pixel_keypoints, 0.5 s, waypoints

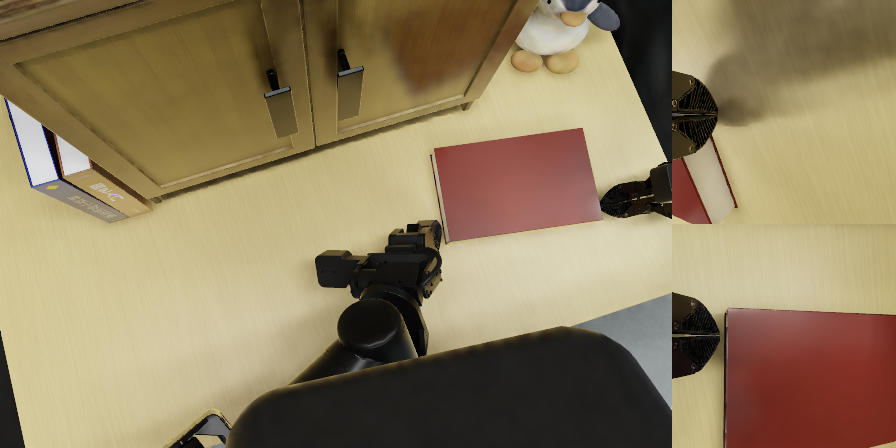R 451 -31 965, -44 16 88, -14 -98 11, 0. L 158 14 961, 37 -26 89, -14 -96 -23, 0. Camera 969, 0 -18 -98

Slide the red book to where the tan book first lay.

R831451495763482495761465495 L585541495601501496602518496
